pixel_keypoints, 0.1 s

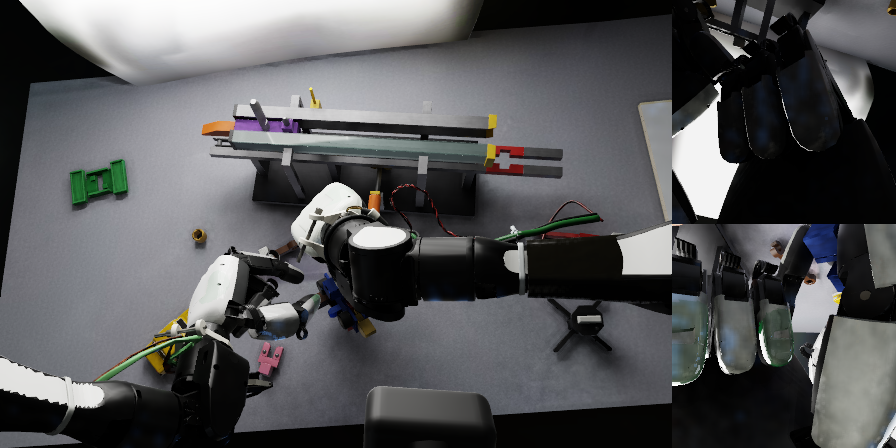R 23 69 766, -23 76 61, 45 63 -63, 21, tips 48 96 68, 50 51 73, 23 76 8, 36 74 -7, 49 74 -22. L -40 81 723, 88 -40 27, -48 -66 58, 25, tips 27 -105 64, 26 -54 66, 13 -81 2, 28 -79 -10, 44 -78 -23. Camera 852, -11 -29 -95

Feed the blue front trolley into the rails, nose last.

R566484487530582475538598492t500500500i500500500m500500500 L380659500460575502478619498t500501500i500499500r500500500
